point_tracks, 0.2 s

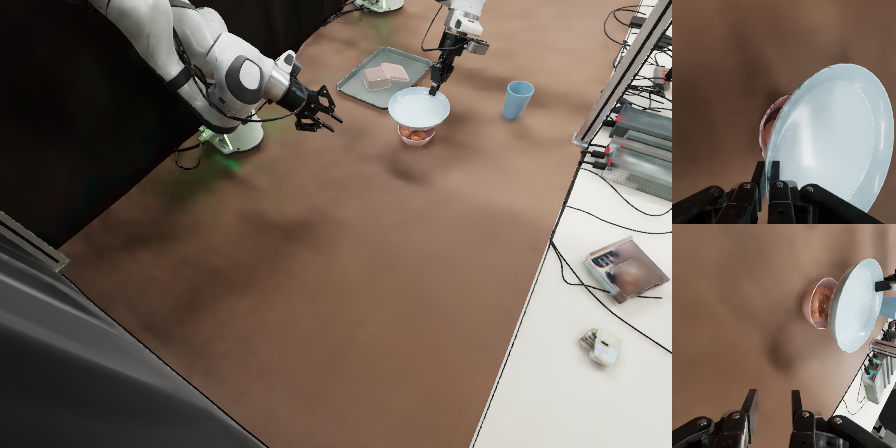R -6 -277 995, 75 34 56, 62 -65 -44, 30. L 311 -422 1149, -26 82 51, -59 29 -76, 8. Camera 863, -8 -56 -82
0: (298.4, 100.2, 0.927)
1: (328.3, 130.3, 1.006)
2: (339.5, 116.3, 0.984)
10: (449.7, 51.1, 1.087)
11: (432.1, 91.3, 1.138)
12: (435.5, 91.2, 1.159)

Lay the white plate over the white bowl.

0: (298.4, 100.2, 0.927)
1: (328.4, 130.2, 1.006)
2: (339.5, 116.4, 0.984)
10: (450.0, 51.5, 1.087)
11: (433.0, 91.7, 1.140)
12: (435.4, 91.7, 1.155)
